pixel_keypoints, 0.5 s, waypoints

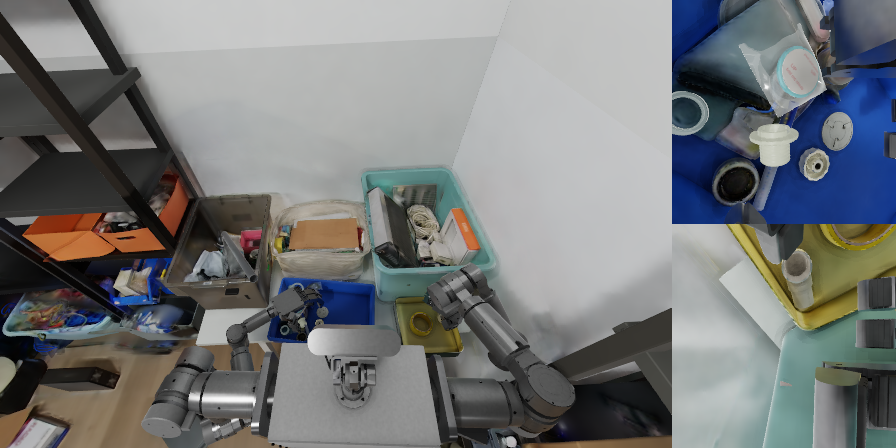R 439 336 1094, 44 44 78, 35 72 -60, 57, tips -59 -59 141, -74 -125 141, -50 -144 139, -6 -90 64. L -132 388 1162, 22 82 54, 48 -57 67, 118, tips -61 51 145, -88 182 129, -68 210 123, -11 105 32. Camera 1214, -3 -66 -75

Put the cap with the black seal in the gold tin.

R605617501602611504616641497t500500500i500500500m500500500r500500500 L461609503479617506459659501t500501500i500499500r500500500
